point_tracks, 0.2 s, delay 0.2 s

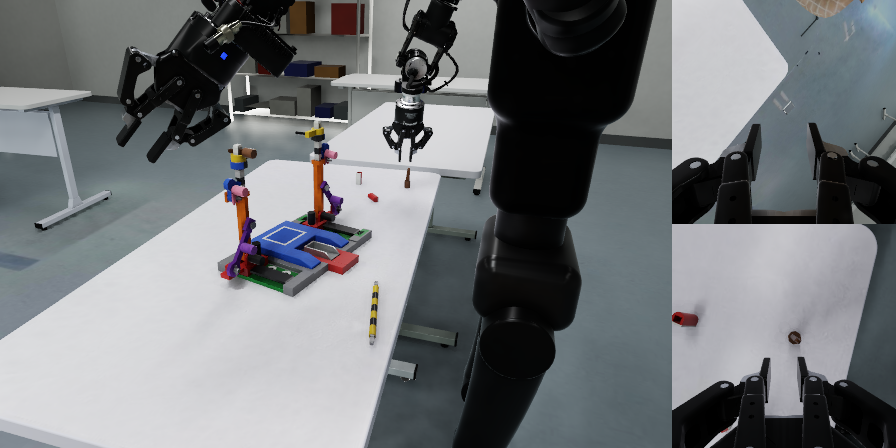R 193 -188 1361, 1 78 62, 100 3 -5, 26. L -231 -94 576, -64 75 15, -61 -39 -69, 38. Camera 470, 0 -92 -40
0: (408.8, 117.4, 1.286)
1: (396.8, 156.6, 1.362)
2: (413.5, 157.0, 1.360)
10: (201.2, 62.8, 0.558)
11: (117.8, 131.7, 0.556)
12: (161.2, 156.0, 0.596)

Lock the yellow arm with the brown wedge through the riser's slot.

0: (410.2, 121.6, 1.300)
1: (399.2, 160.2, 1.377)
2: (415.5, 160.9, 1.372)
10: (201.1, 62.7, 0.558)
11: (117.7, 131.6, 0.556)
12: (161.2, 156.0, 0.596)
